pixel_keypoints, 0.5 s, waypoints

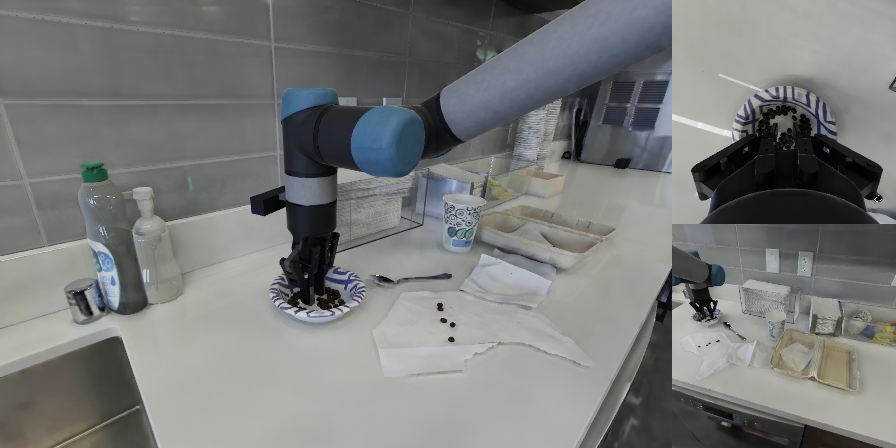R -37 106 541, -1 93 36, 50 -31 81, 25. Camera 322, 1 -93 -36

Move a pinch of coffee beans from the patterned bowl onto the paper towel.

R477499503471610502486591502
